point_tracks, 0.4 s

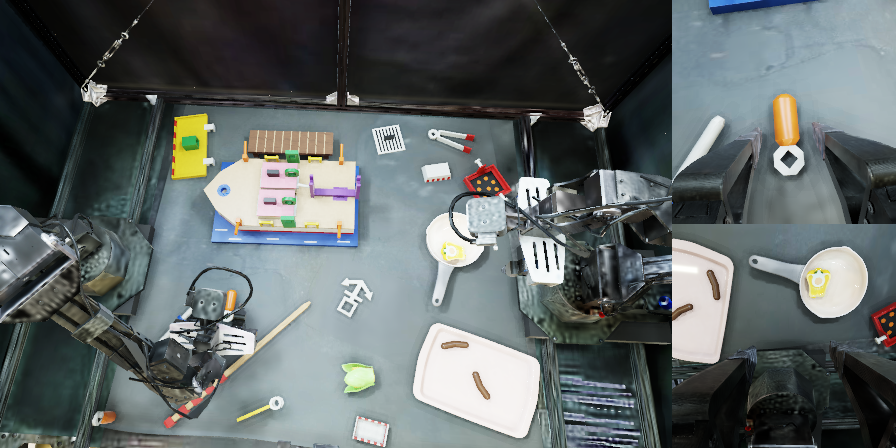R 267 40 696, -17 33 93, 5 -94 34, 57. L -214 167 880, 8 -41 91, 99 12 -3, 40. Camera 899, 0 -35 -94
0: (553.0, 224.5, 0.585)
1: (507.4, 273.4, 0.683)
2: (503.5, 226.6, 0.710)
10: (207.6, 347.5, 0.771)
11: (243.3, 309.7, 0.879)
12: (213.7, 305.8, 0.881)

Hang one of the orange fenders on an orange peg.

0: (553.2, 224.5, 0.585)
1: (507.5, 273.8, 0.683)
2: (503.5, 226.4, 0.710)
10: (207.7, 347.2, 0.771)
11: (235.3, 308.5, 0.880)
12: (222.1, 306.7, 0.881)
